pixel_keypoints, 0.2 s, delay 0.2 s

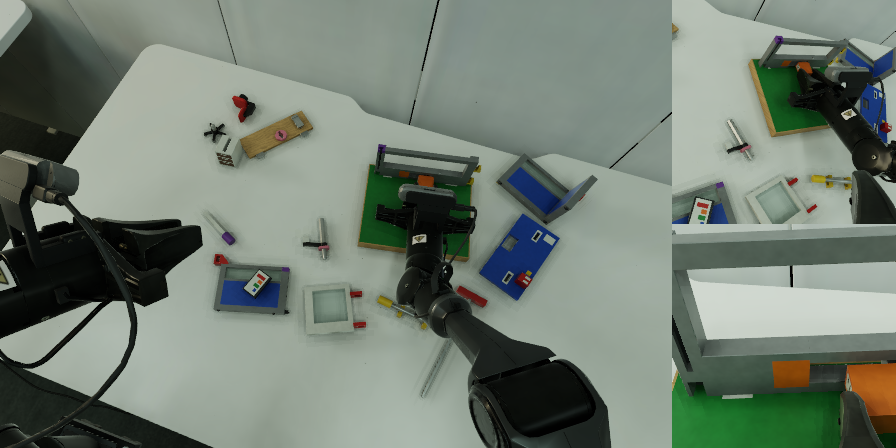R 161 -59 777, 15 -71 69, 99 15 -7, 27. L -147 10 402, 62 -27 73, 78 20 -59, 24. Camera 733, 0 -40 -92

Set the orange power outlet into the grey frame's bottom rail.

R586520504581448504592450506 L198588500358525497330508503
